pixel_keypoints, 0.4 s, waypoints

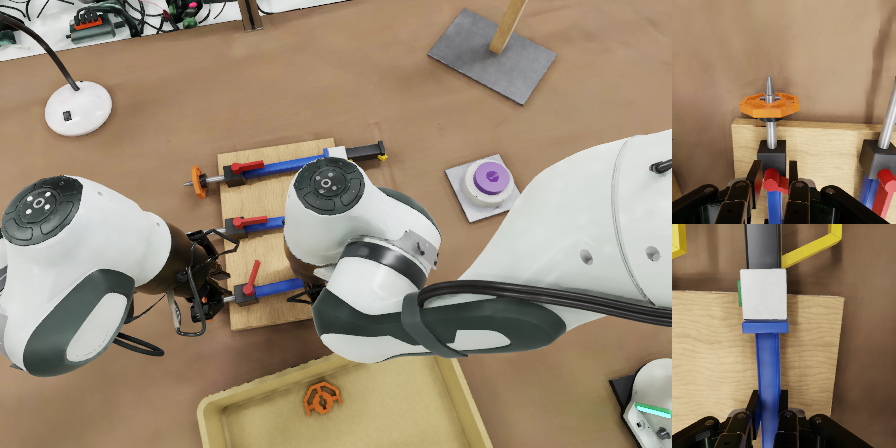R -46 97 746, -11 38 92, 23 91 -35, 18. L -182 98 689, 19 31 93, -22 -91 35, 26. Camera 778, 0 -36 -93

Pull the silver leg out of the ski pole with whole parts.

R477550500472574496475591505 L352586554383590545386625548
